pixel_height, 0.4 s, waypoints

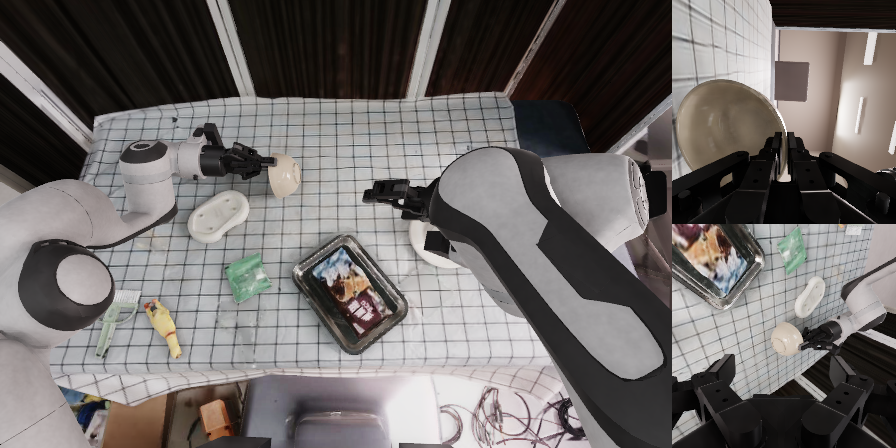R 74 540 270, -61 72 33, -76 -65 3, 85. L -176 747 490, 100 6 -2, 6 -100 3, 5. Camera 861, -2 92 40, 100 2 0

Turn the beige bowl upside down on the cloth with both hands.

R396218305498499493501 L267163097504495502495
